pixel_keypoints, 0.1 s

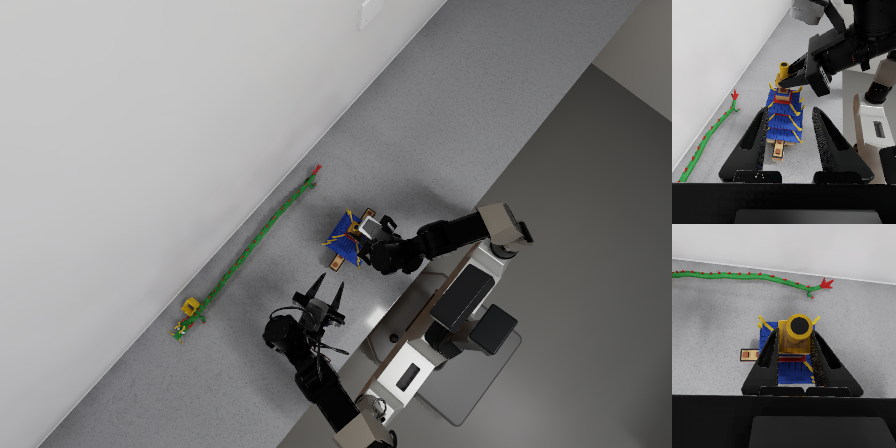R 55 16 1027, -66 -35 66, 57 -80 15, 31. L -9 137 928, 43 -81 40, 90 44 -8, 45. Camera 1303, 0 -17 -99

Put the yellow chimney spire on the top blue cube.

R555537508518516510523506505 L473655500507594500485578500
